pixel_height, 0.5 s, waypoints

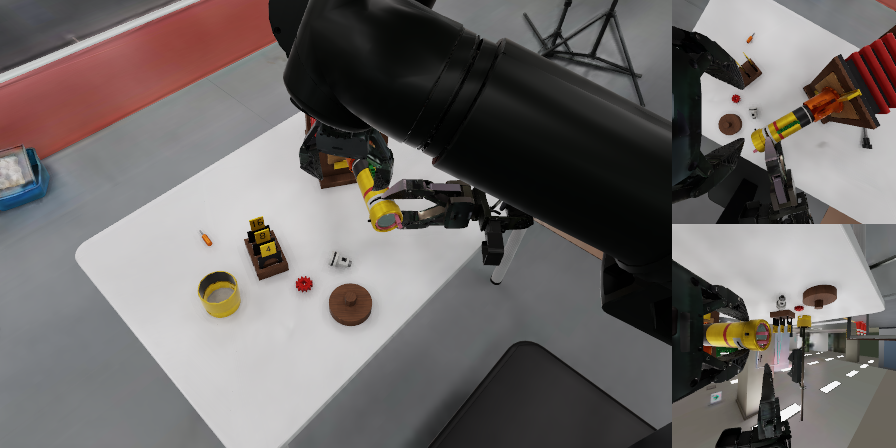R 86 679 601, -100 3 2, -3 -100 -2, 54. L 17 610 575, 2 100 9, 97 0 -26, 90. Camera 789, 0 77 63, 100 0 0

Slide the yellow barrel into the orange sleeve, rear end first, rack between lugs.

R380200110499501501459 L347191179500500500500
